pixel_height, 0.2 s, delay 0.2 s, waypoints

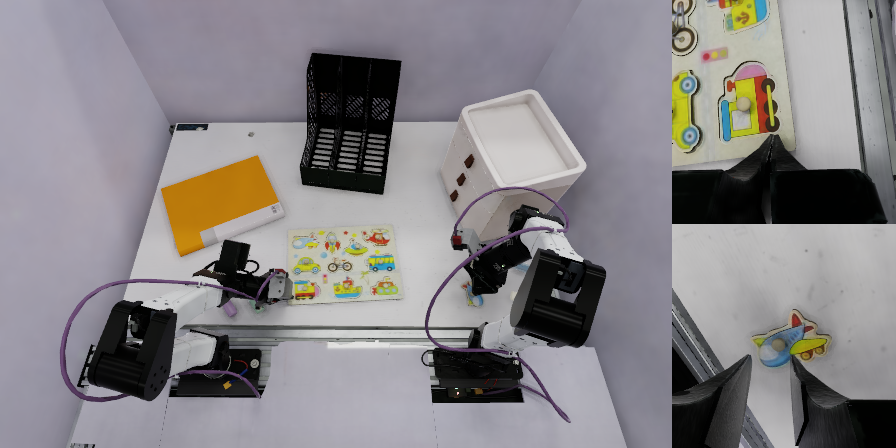R 335 908 348, -48 88 -2, 44 26 86, 30. L -133 932 331, 85 52 4, -4 14 -99, 0. Camera 957, -2 86 51, 100 2 0

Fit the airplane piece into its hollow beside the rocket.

R473290024500500499499 L288299015497498506500
